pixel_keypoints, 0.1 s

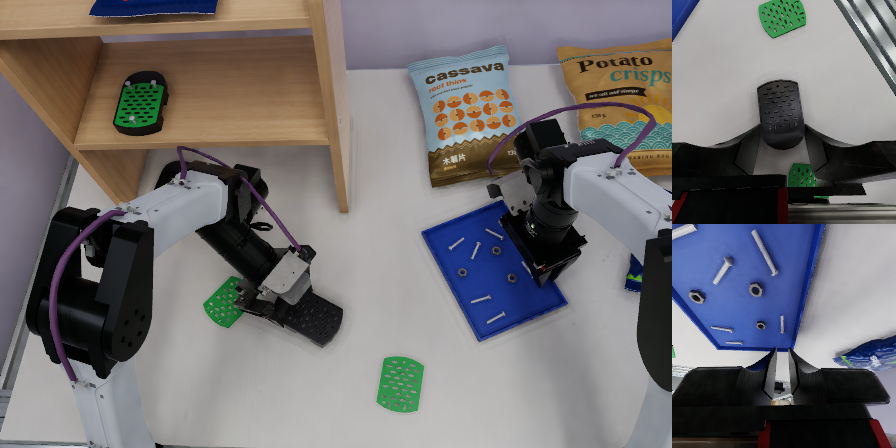R 313 76 852, 8 46 88, 90 -41 13, 18. L -65 124 870, 65 68 33, -58 73 -36, 66. Camera 852, -8 -46 -88

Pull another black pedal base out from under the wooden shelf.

R727523500694584500717566500 L403541499450633508467599491
